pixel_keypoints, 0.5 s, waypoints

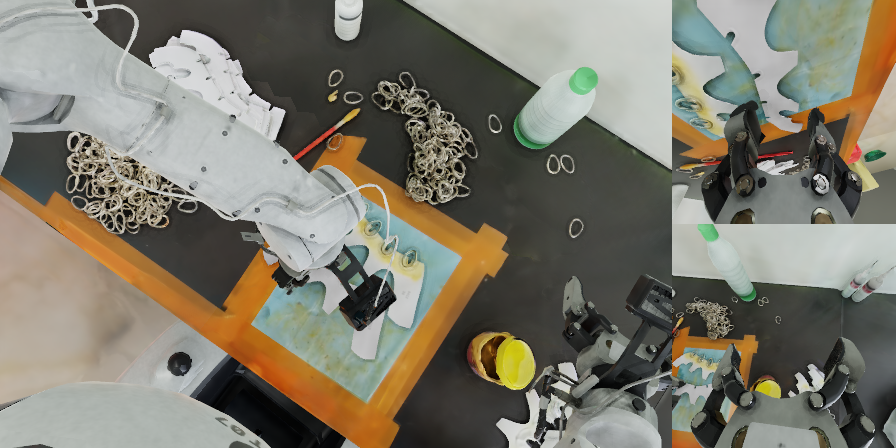R 327 90 710, 38 -63 68, 88 46 -7, 120. L -42 65 898, -6 30 95, -74 63 -24, 62. Camera 927, 0 -15 -99

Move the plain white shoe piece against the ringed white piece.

L455514393432584406481521409
